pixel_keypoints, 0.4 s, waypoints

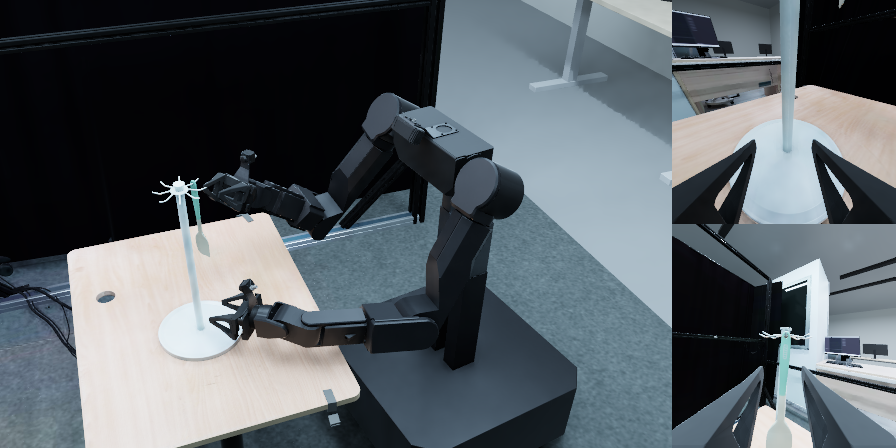R -280 -75 1637, -46 1 -89, -83 -37 42, 44. L -277 209 1699, -94 -10 32, 32 -54 78, 64. Base. Camera 1219, 0 -83 -56

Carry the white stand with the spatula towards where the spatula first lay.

R409453501391460500368443501 L404628513369600514351635511 B500500500
